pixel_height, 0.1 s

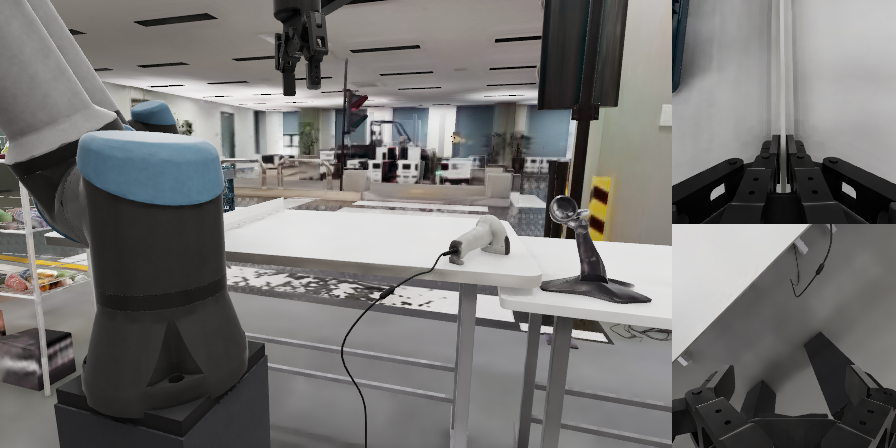R -57 -95 682, 4 100 1, 51 -1 -86, 85. L -344 189 965, 12 91 41, 96 1 -29, 4. Camera 225, 0 19 98, 100 0 0

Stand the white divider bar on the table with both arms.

R301089319 L199225039500500500496
